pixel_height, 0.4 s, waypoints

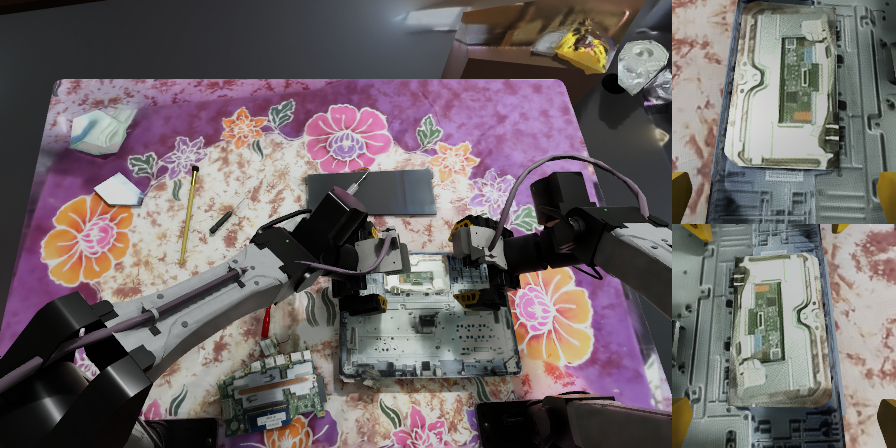R 210 608 150, -68 73 0, 3 2 100, 94. L 73 623 145, 66 75 1, 6 -4 -100, 94. Camera 672, 0 94 35, 100 0 0

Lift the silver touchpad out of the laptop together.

R455267066502497503500 L386269059503505496500
